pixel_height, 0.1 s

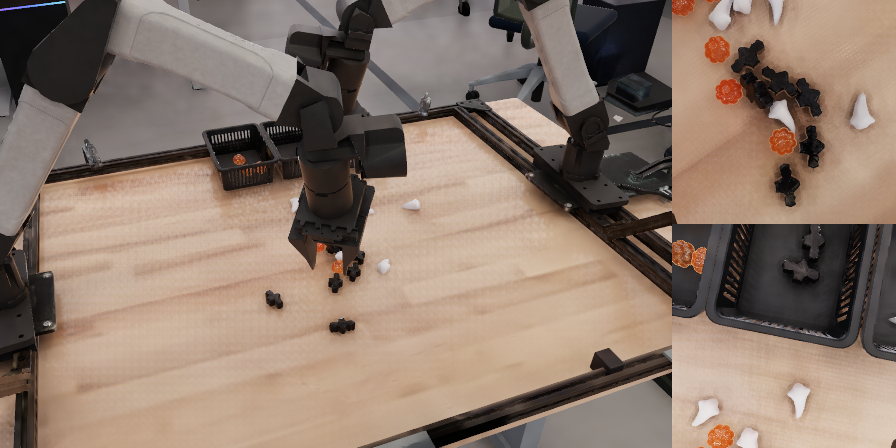R 2 508 909, -22 92 32, 86 2 51, 42. L -9 527 654, 9 92 38, 97 1 -25, 42. Camera 595, 0 57 82, 100 0 0

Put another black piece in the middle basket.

R340163076503515499501 L330259076502500498501
